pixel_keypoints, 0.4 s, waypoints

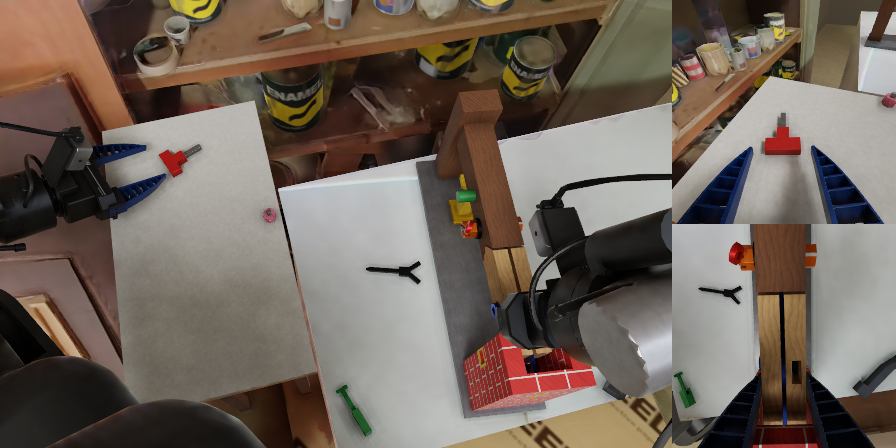R 219 108 637, -5 14 99, 99 -9 6, 40. L -293 -91 851, 75 -35 56, 59 74 -32, 59. Camera 775, 0 -41 -91

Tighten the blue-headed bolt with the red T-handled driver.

R736643500678640502695637498 L263444540349437535324382536
